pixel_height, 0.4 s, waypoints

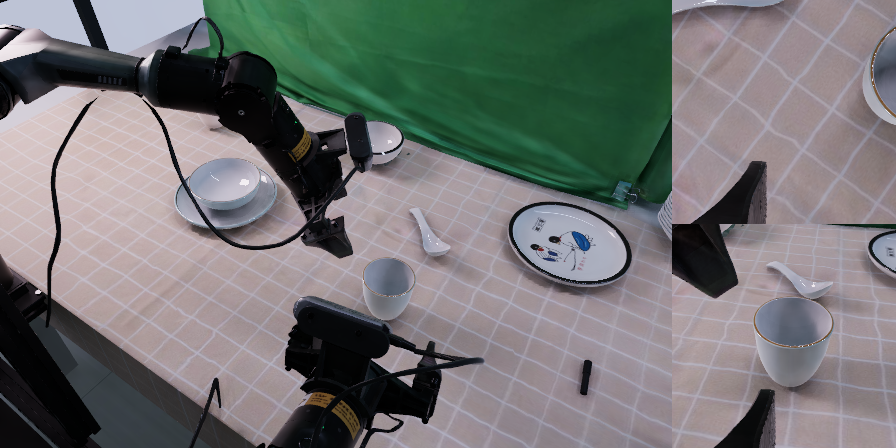R 48 459 308, 40 36 84, 91 -5 -41, 99. L 8 459 495, 45 89 8, 6 6 -100, 98. Camera 604, 0 69 73, 100 0 0

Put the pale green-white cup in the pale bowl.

R380339145 L364238145494513496501
